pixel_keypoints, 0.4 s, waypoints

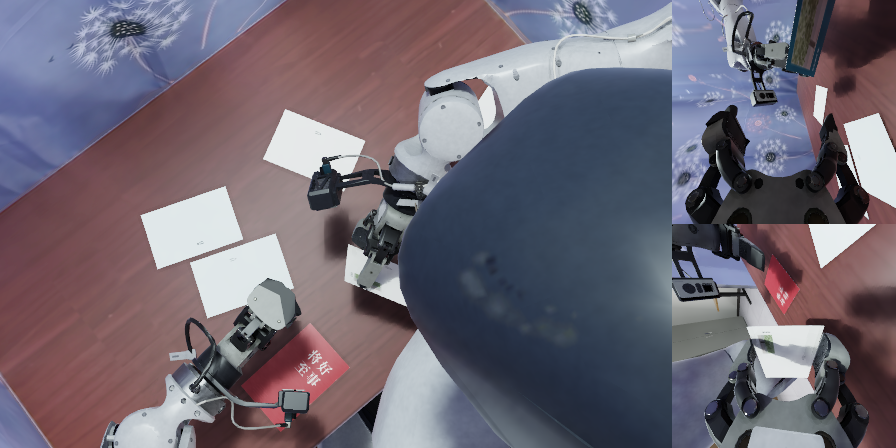R 41 58 951, -41 77 48, 8 -50 86, 84. L -63 95 897, 68 -70 22, -6 25 97, 102. Camera 1064, 0 -18 -98

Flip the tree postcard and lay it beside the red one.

R565427514512548481517519487 L406692504472604503472585497
